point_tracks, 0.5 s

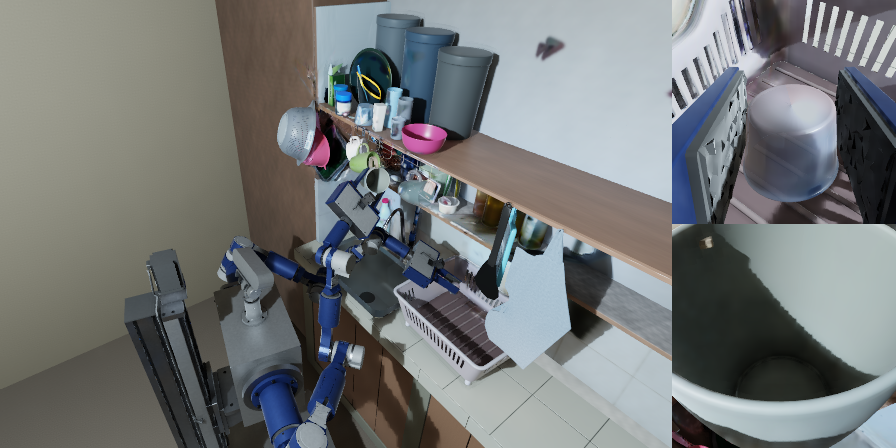R 114 -129 1236, 49 -70 52, 64 69 33, 76. L 391 202 1329, 83 55 -3, -38 53 -76, 31. Base. Head 13 15. Camera 765, 0 -83 -56
0: (355.1, 208.5, 1.174)
1: (363.6, 170.2, 1.220)
2: (382.9, 192.9, 1.252)
10: (424.4, 265.0, 1.333)
11: (453.7, 290.4, 1.310)
12: (456.2, 280.5, 1.348)
base: (0.000, 0.000, 0.000)
head: (0.219, 0.270)

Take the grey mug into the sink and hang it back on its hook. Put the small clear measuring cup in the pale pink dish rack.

0: (360.0, 206.0, 1.184)
1: (368.7, 168.9, 1.233)
2: (386.5, 190.4, 1.262)
10: (428.5, 271.6, 1.342)
11: (455.0, 298.6, 1.329)
12: (457.1, 289.7, 1.364)
head: (0.218, 0.269)
